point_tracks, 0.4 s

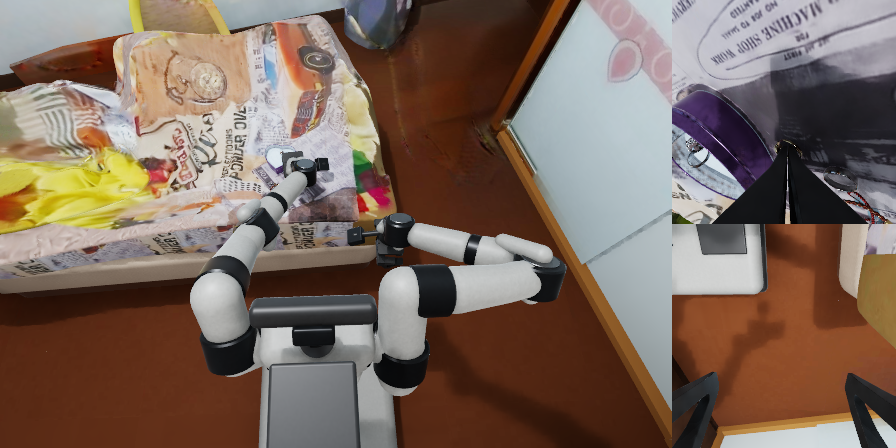R 138 75 1145, 0 49 87, -1 -87 49, 89. L -149 -169 1378, -23 9 97, 16 99 -5, 1. Camera 1171, 0 -46 -89
0: (391.0, 230.5, 1.040)
1: (387.2, 269.2, 1.119)
2: (384.3, 233.6, 1.172)
10: (296.4, 165.4, 1.262)
11: (292.0, 176.6, 1.377)
12: (291.1, 170.5, 1.378)

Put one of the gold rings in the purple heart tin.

0: (391.0, 230.5, 1.040)
1: (387.2, 269.3, 1.118)
2: (384.3, 233.5, 1.172)
10: (301.2, 170.4, 1.249)
11: (296.7, 181.7, 1.365)
12: (295.7, 175.6, 1.366)
